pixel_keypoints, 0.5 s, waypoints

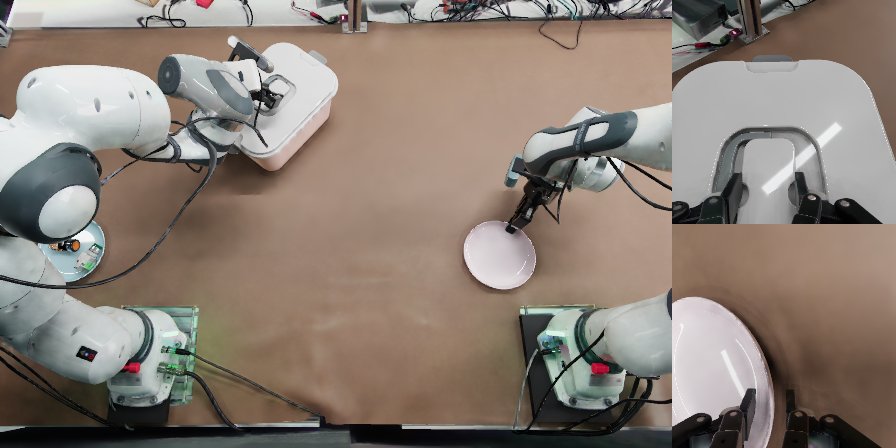R 473 4 1073, -21 67 72, 46 -58 67, 26. L -167 -342 1052, 41 -20 89, 77 60 -21, 44. Camera 1051, -2 -32 -95

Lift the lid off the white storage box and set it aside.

R701454500674511498677494503 L409298498445313499429297497
